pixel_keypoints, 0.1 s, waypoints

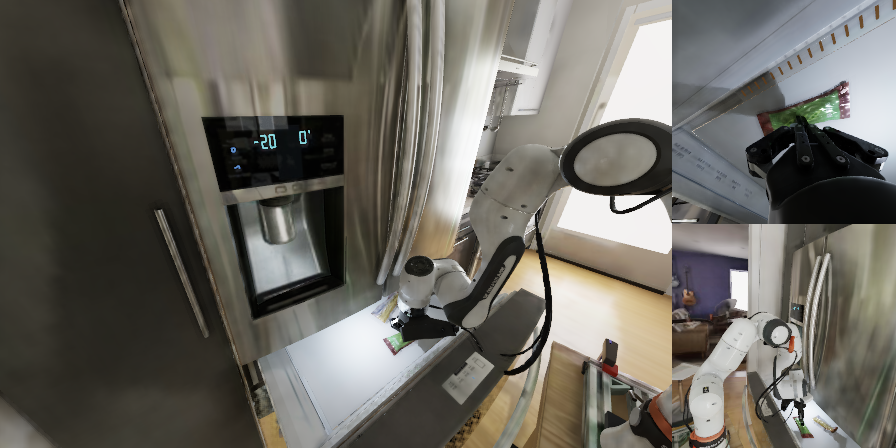R 250 380 782, 10 79 60, -99 13 -1, 0. Camera 514, -3 -91 -41

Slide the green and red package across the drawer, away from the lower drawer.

R588621538588649533581651533
